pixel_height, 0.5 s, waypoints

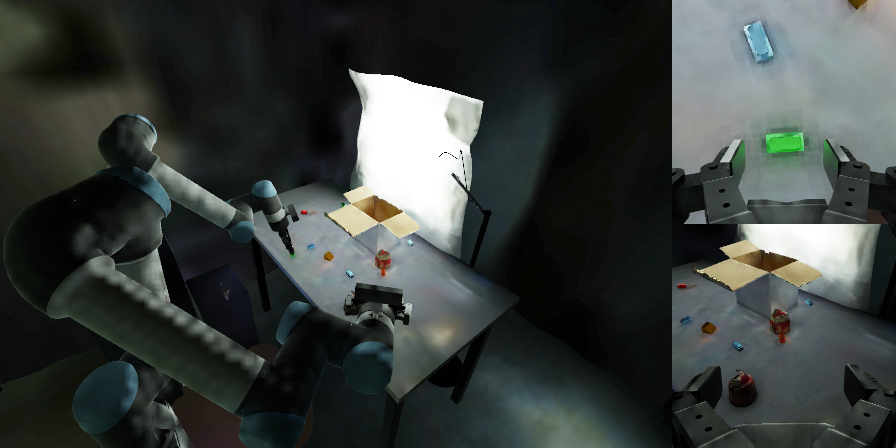R 101 581 537, 19 41 89, 98 0 -20, 85. L -195 821 1042, 24 97 7, 31 0 -95, 55. Camera 873, 0 57 82, 100 0 0

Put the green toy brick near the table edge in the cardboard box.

R379297292500500500501 L292250026500493499499
